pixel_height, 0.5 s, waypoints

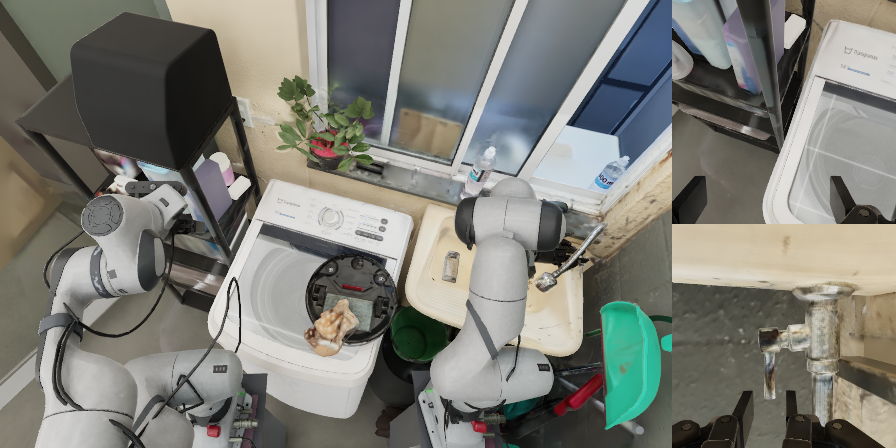R 817 1139 594, 99 11 -7, 7 3 100, 27. L -387 844 516, -1 88 47, 100 1 2, 88. Camera 1438, 0 85 53, 100 -1 0

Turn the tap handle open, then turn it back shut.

R566254308500499499524 L181229593500500500501
